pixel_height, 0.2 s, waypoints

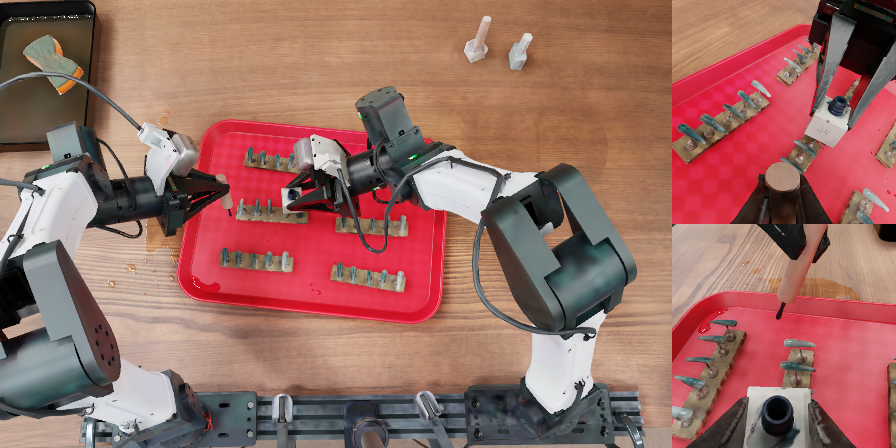R -60 807 289, -90 41 -15, -11 10 99, 28. L -171 774 290, 83 46 32, 49 -33 -81, 13. Camera 891, 0 96 29, 100 0 0

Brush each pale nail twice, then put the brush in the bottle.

R297196083500500500472 L224192104501504496487
